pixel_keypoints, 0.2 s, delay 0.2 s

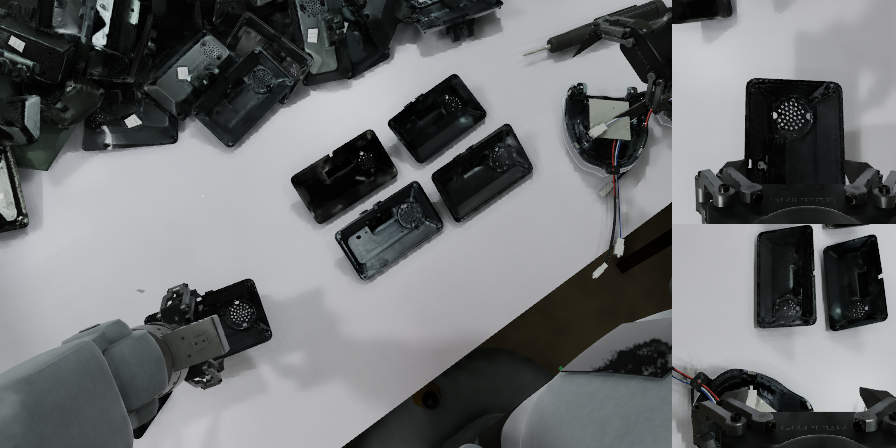R 367 -194 916, -34 24 91, -55 -83 1, 102. L -170 141 873, 12 0 99, 35 94 -4, 88. Camera 947, 0 -32 -95

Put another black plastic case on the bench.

R822236500780352500731243500 L390544570424573563393498559
